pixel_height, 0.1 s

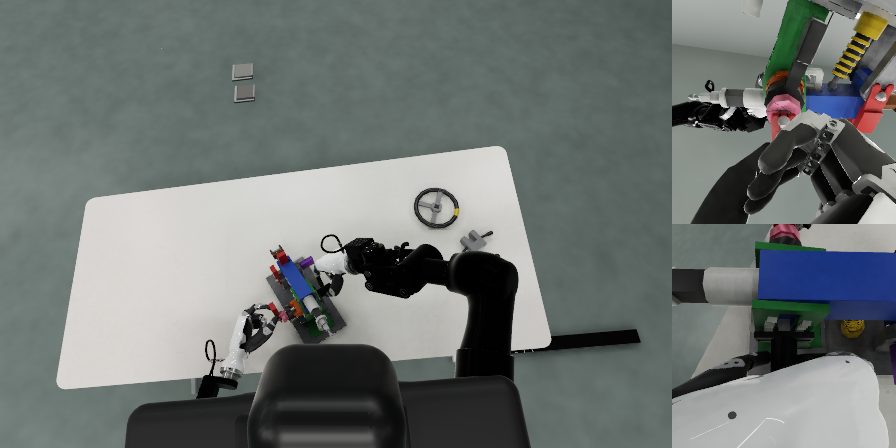R -47 1120 325, -37 77 -52, -51 30 81, 21, tips -36 125 220, -31 162 204, -40 120 159, -60 125 150, -80 130 142. L -164 1089 264, 75 -31 58, -49 33 81, 21, tips 36 126 222, 32 164 207, 41 123 159, 61 128 151, 82 135 145. Camera 1224, -1 91 41, 100 2 0

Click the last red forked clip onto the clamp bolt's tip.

R325291104500500500479t500500500i500499500m500500500l500500500 L276313132500500500479t500500500
